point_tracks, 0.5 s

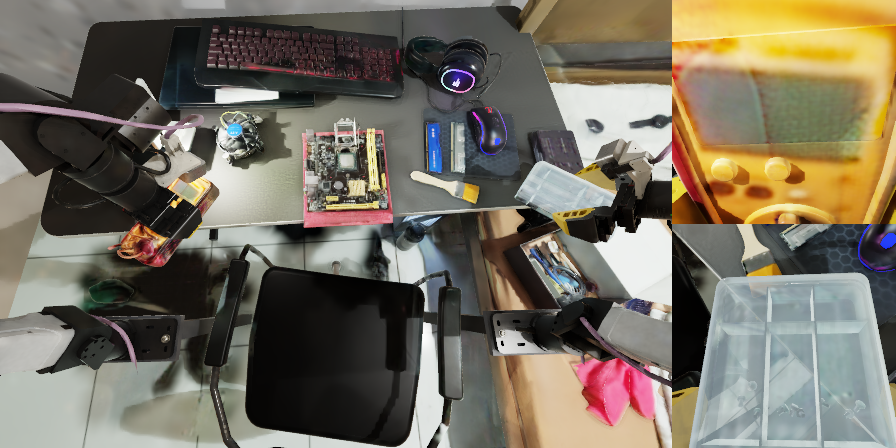R 423 -47 480, -54 -12 84, 61 -73 29, 92. L -290 -17 472, -3 34 94, 85 50 -16, 74. Camera 547, 1 -29 -96
0: (678.3, 200.4, 0.380)
1: (559.4, 220.3, 0.464)
2: (581.8, 176.3, 0.496)
10: (122.6, 181.6, 0.359)
11: (192.4, 228.1, 0.464)
12: (152.1, 201.6, 0.479)

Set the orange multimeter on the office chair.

0: (723.3, 214.6, 0.372)
1: (597.7, 219.8, 0.463)
2: (613.1, 191.1, 0.482)
10: (139.5, 172.4, 0.360)
11: (195.1, 215.3, 0.469)
12: (176.9, 195.4, 0.480)
